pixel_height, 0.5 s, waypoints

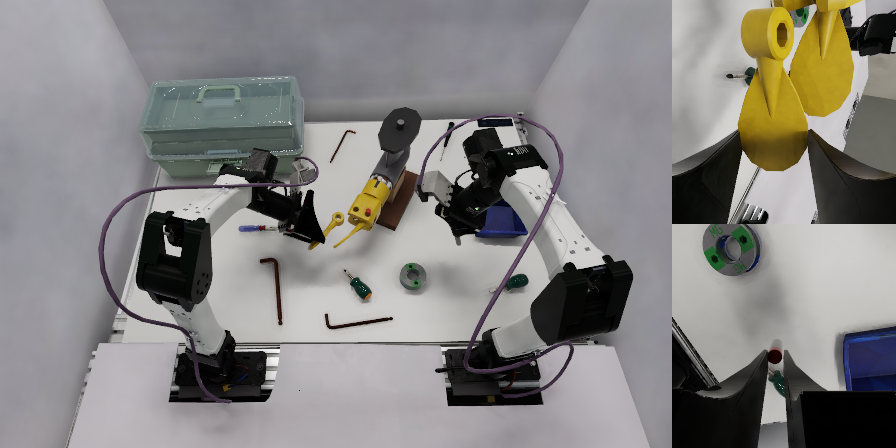R 247 769 426, -35 93 7, 30 4 95, 12. L -63 806 429, 85 51 -11, 44 -81 -38, 51. Camera 946, -2 87 50, 100 2 0

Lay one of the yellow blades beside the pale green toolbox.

R474246106483514453488 L306226111535500533459
